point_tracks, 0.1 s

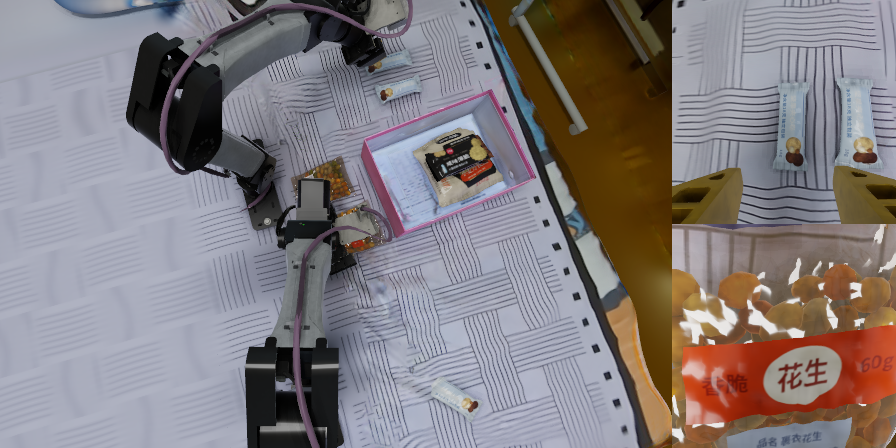R 1 30 800, 25 3 97, 39 91 -13, 83. L 75 -364 729, 55 -22 81, 33 94 3, 46. Camera 804, 0 -16 -99
0: (320.4, 238.3, 0.683)
1: (327.2, 216.1, 0.806)
2: (346.1, 260.1, 0.793)
10: (341.4, 25.3, 0.633)
11: (379.9, 54.2, 0.730)
12: (368.8, 22.0, 0.728)

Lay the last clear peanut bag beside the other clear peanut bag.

0: (319.1, 237.0, 0.686)
1: (328.1, 217.6, 0.810)
2: (345.9, 259.1, 0.794)
10: (341.4, 25.2, 0.633)
11: (380.0, 54.5, 0.730)
12: (368.8, 21.8, 0.728)
